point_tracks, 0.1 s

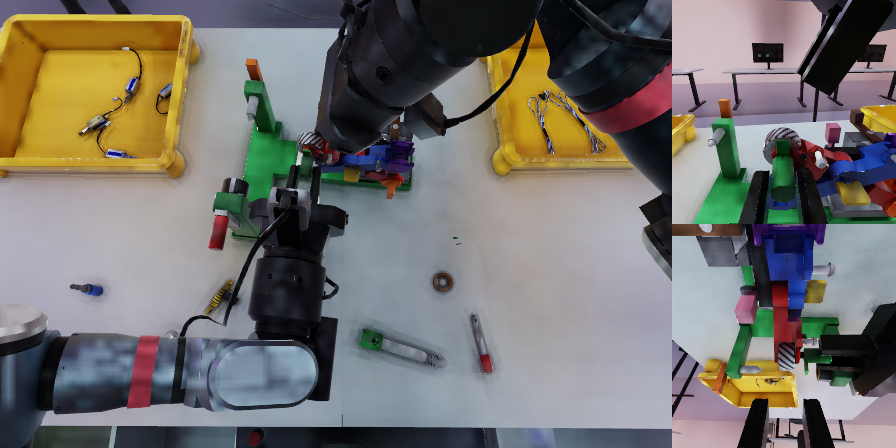R -12 -125 438, -47 17 87, -12 96 -25, 22. L -41 -69 495, 11 -95 29, 99 11 -3, 16. Camera 602, 0 -29 -96
0: (385.2, 64.4, 0.334)
1: (328.4, 104.0, 0.443)
2: (324.1, 135.0, 0.433)
10: (292.6, 260.4, 0.461)
11: (319.1, 174.6, 0.495)
12: (292.6, 171.8, 0.496)

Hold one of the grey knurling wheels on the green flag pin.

0: (385.1, 64.4, 0.334)
1: (328.4, 104.4, 0.443)
2: (324.1, 134.8, 0.433)
10: (293.4, 257.8, 0.461)
11: (318.0, 172.0, 0.495)
12: (295.2, 169.5, 0.496)
